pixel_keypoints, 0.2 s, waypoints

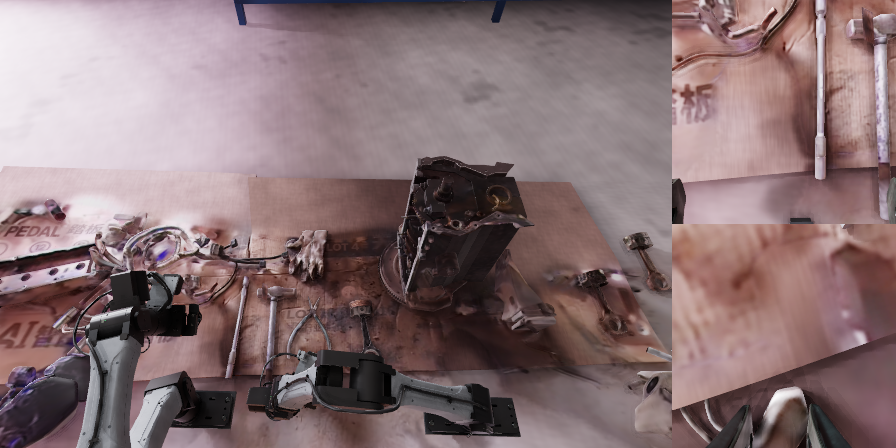R -79 450 1050, 16 15 98, 96 22 -19, 28. L -376 221 879, 4 17 98, 100 1 -4, 98. Camera 1134, -2 -57 -82

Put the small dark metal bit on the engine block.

R461756498469736496476738501 L316645500368639500318638500
